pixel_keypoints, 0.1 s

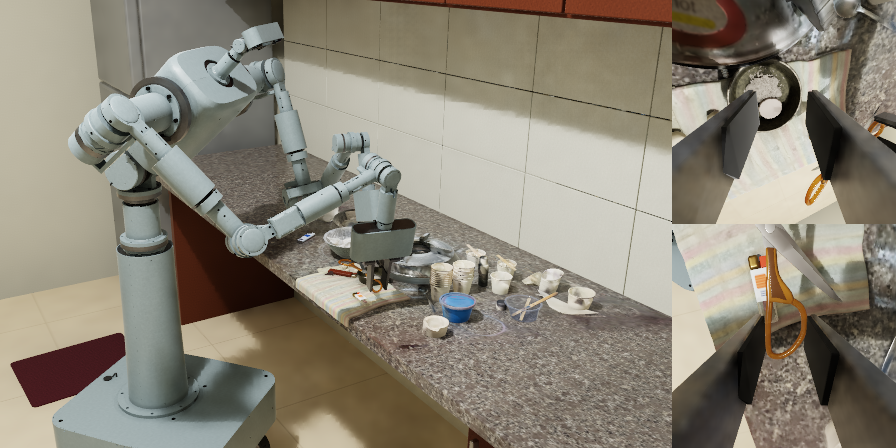R 103 150 1848, -7 83 55, 96 -10 27, 31. L 107 82 1994, 10 99 4, 31 1 -95, 38. Camera 845, 0 -94 -34

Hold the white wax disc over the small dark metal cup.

R549537487535598488551595486 L534484493544552499532547501
